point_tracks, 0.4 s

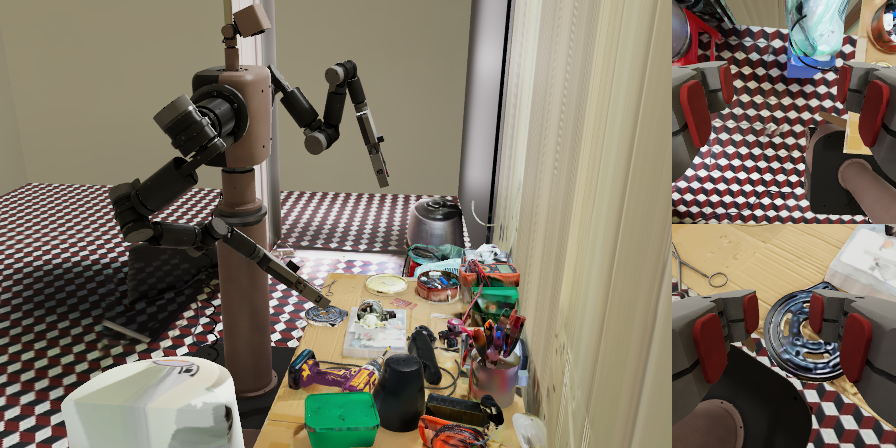R -46 232 1914, 67 53 52, 42 30 -86, 55. L 176 -160 2266, 32 90 29, -11 34 -93, 106. Camera 915, 0 -94 -34
0: (293.7, 280.2, 1.852)
1: (316.3, 294.3, 1.947)
2: (326.0, 304.3, 1.882)
10: (374.5, 149.2, 2.232)
11: (383.7, 184.9, 2.208)
12: (385.1, 175.5, 2.325)

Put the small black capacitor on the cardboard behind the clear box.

0: (293.6, 274.4, 1.847)
1: (316.0, 288.6, 1.942)
2: (326.0, 298.8, 1.877)
10: (374.5, 149.3, 2.232)
11: (383.7, 185.0, 2.208)
12: (385.0, 175.6, 2.325)
